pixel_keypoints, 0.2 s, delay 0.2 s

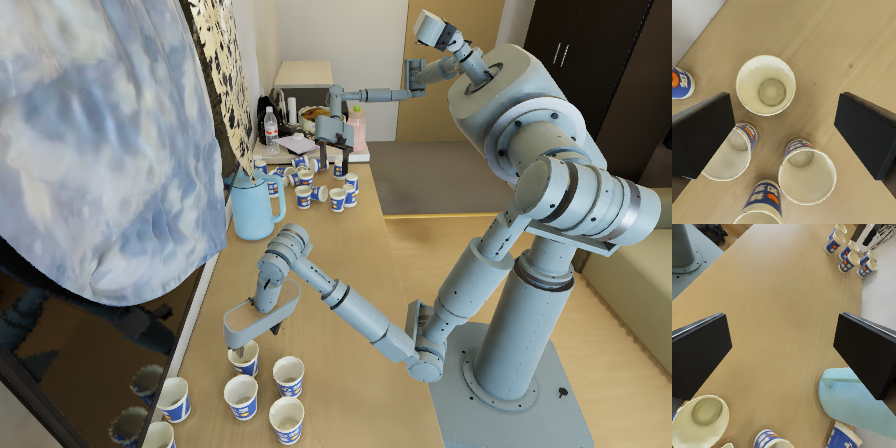R -6 -199 1309, -2 97 -23, -83 -14 -55, 84. L -179 258 827, -25 61 75, 74 -38 56, 83. Camera 813, 0 -83 -57

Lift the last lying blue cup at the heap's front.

R499370500509421498487412502 L427636497440653495402689500
